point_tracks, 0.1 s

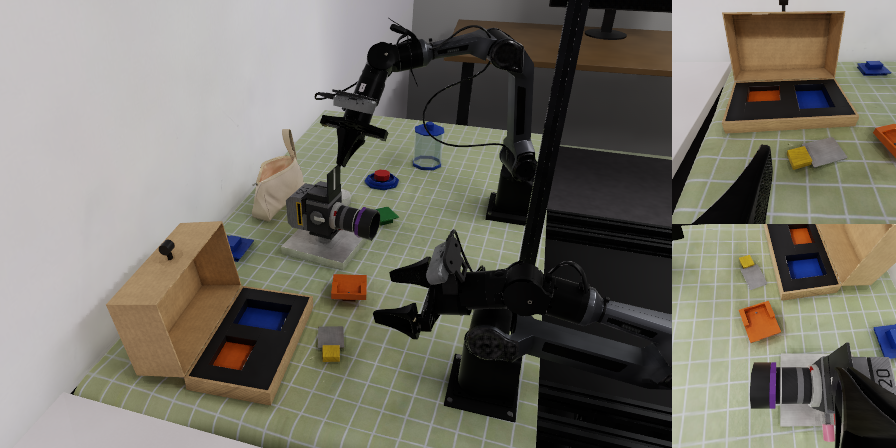R 13 -133 1232, -33 94 -11, -90 -28 34, 0. L 87 115 968, -92 3 39, 32 -52 79, 100. Camera 745, 0 -86 -52
0: (361.3, 105.7, 1.245)
1: (346.7, 160.4, 1.229)
2: (337.9, 158.1, 1.236)
10: (464.8, 295.9, 0.921)
11: (398.8, 273.2, 1.015)
12: (380.5, 319.2, 0.921)

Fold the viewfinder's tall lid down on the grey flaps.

0: (353.9, 113.2, 1.254)
1: (342.4, 168.5, 1.238)
2: (333.7, 166.7, 1.246)
10: (464.8, 295.9, 0.921)
11: (398.7, 273.0, 1.015)
12: (380.5, 319.1, 0.921)
